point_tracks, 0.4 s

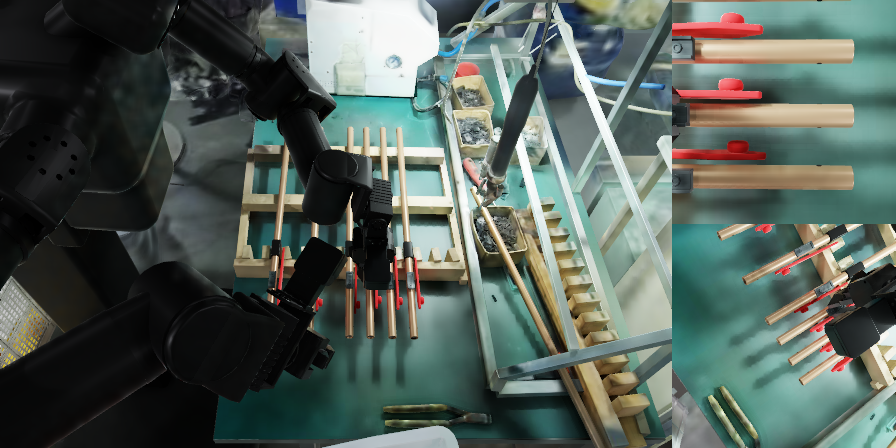R -34 171 753, 23 26 94, 84 43 -33, 29. L 70 105 1108, 0 66 75, -100 -1 1, 13. Camera 1039, 0 -60 -80
0: (284.0, 342.1, 0.640)
1: (297.2, 337.9, 0.761)
2: (326.5, 355.9, 0.745)
10: (373.4, 237.7, 1.018)
11: (362.3, 275.3, 1.108)
12: (378.2, 275.5, 1.108)

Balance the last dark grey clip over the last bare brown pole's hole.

0: (283.9, 342.1, 0.640)
1: (297.1, 337.7, 0.761)
2: (326.4, 355.7, 0.745)
10: (373.1, 238.4, 1.019)
11: (363.0, 275.9, 1.109)
12: (376.7, 276.2, 1.109)
